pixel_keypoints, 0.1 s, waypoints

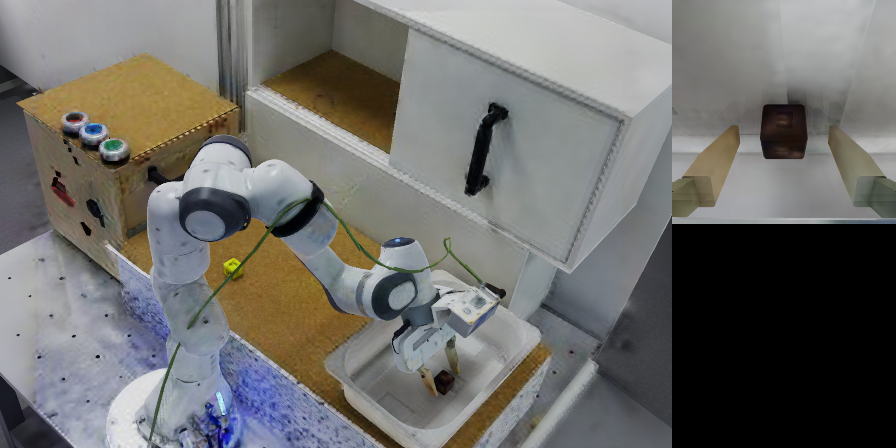R 231 333 1585, 32 90 31, 68 -44 59, 74. Camera 1287, 7 -76 -65

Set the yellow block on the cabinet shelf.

R593646487595738486623699489
